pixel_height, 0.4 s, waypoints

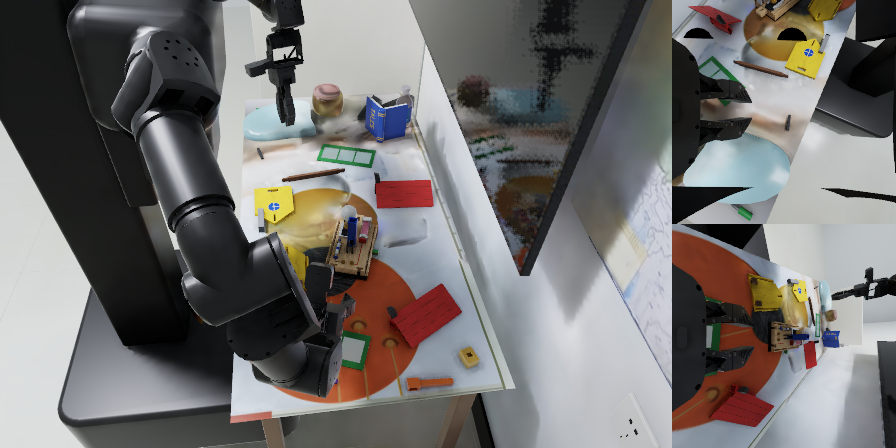R -3 943 694, 15 60 79, 98 0 -19, 40. L -154 922 1368, 6 98 -21, -49 22 84, 31. Camera 1032, 0 71 70, 100 0 0

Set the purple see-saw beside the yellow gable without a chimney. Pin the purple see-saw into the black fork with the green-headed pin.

R323354074490498502501 L269102097515522472499
